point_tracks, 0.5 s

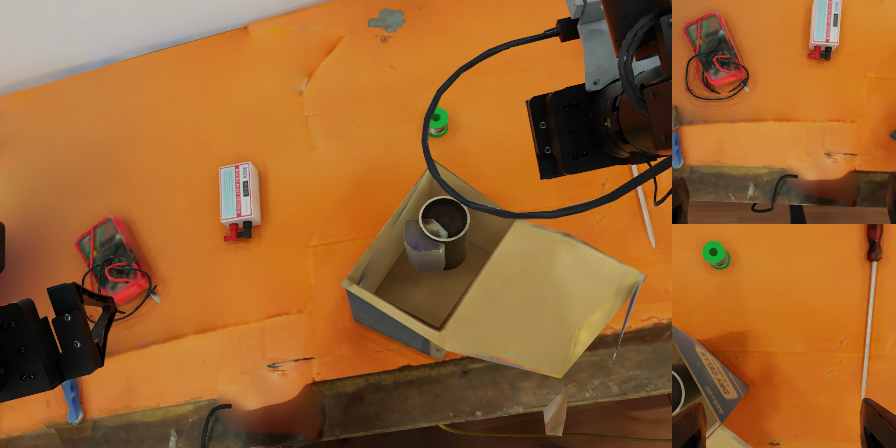R 227 -87 483, 11 -9 99, 97 -21 -12, 76. L -244 84 451, 10 -14 99, 96 -26 -13, 98. Camera 713, -20 -31 -93
0: (647.1, 114.6, 0.365)
1: (531.3, 141.0, 0.489)
2: (639.3, 117.0, 0.477)
10: (-69.3, 384.1, 0.333)
11: (112.7, 305.7, 0.444)
12: (-9.9, 338.9, 0.459)

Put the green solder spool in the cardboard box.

0: (561.9, 100.5, 0.430)
1: (486.1, 128.1, 0.555)
2: (572.5, 110.8, 0.543)
